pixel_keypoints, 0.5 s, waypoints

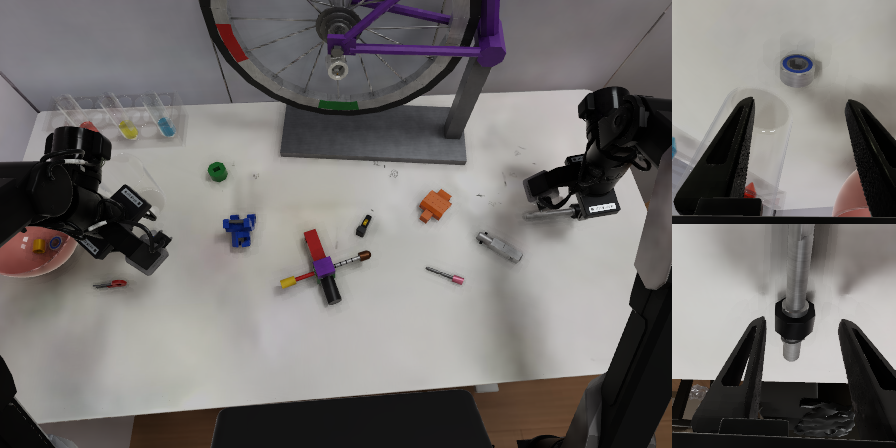R 428 -37 742, 23 37 90, -9 -91 40, 44. L -329 11 695, 2 20 98, -64 76 -14, 60. Camera 696, 0 -42 -91

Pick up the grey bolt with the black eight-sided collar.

R758431530743500526733457523 L261486500286538500319483500
